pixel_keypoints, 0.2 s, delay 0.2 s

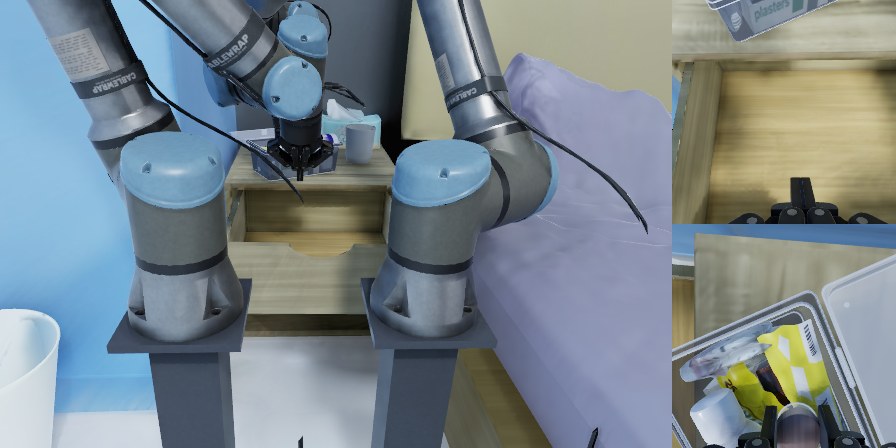R -145 -223 1208, 1 92 38, -17 -38 91, 30. L -73 -102 961, -7 59 81, 100 1 8, 0. Camera 376, 4 -92 -40

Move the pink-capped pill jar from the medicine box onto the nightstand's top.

R441279490443353502443351480 L465359500468425500461425500
